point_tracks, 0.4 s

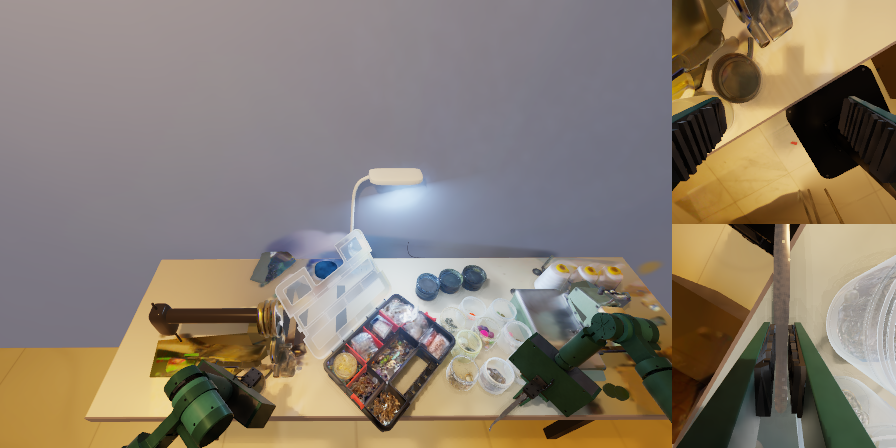R 460 430 793, -22 78 58, -53 -59 60, 9. L -182 391 716, 14 53 84, 86 36 -37, 80. Base. Camera 899, -1 -71 -71
0: (551.2, 372.9, 0.723)
1: (527.1, 403.3, 0.784)
2: (516.7, 392.3, 0.801)
10: (232.9, 393.8, 0.616)
11: (272.1, 411.4, 0.698)
12: (238.0, 386.4, 0.735)
base: (0.000, 0.000, 0.000)

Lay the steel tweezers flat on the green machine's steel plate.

0: (555.6, 369.1, 0.708)
1: (530.0, 399.7, 0.770)
2: (520.6, 390.0, 0.786)
10: (232.8, 393.8, 0.616)
11: (272.1, 411.4, 0.698)
12: (238.0, 386.4, 0.735)
base: (0.000, 0.000, -0.001)
